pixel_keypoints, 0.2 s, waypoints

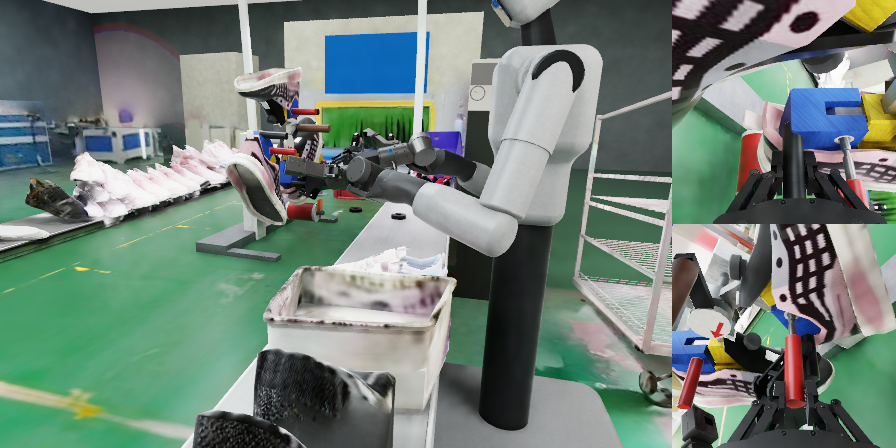R -19 -150 1204, -98 20 8, 19 67 72, 16. L -99 -109 1213, -65 3 76, 16 -97 17, 17. Camera 328, 1 -97 -25

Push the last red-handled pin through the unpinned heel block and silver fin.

R531405504488414509489422500 L492434500465436499463446501
